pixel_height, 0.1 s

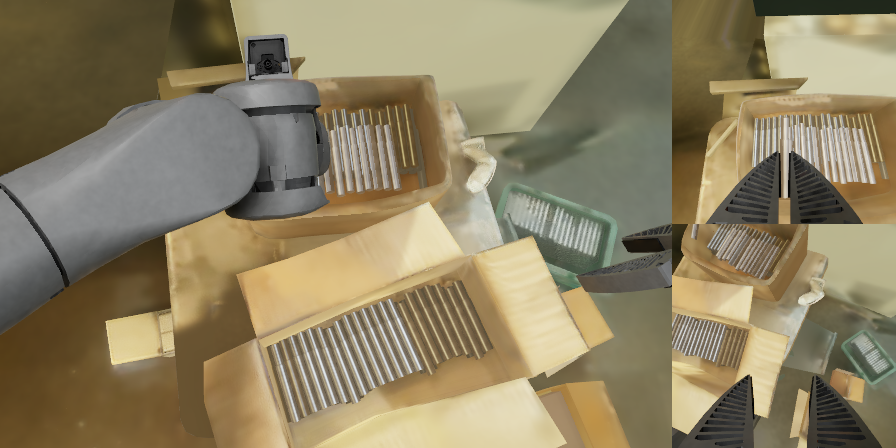R 325 586 156, -29 95 11, 80 17 58, 71. L -49 626 314, -5 89 45, 99 0 11, 10. Base. Camera 1508, 3 95 32, 100 -3 0

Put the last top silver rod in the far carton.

R614262922500500500501 L269144849501501503494 B500500500
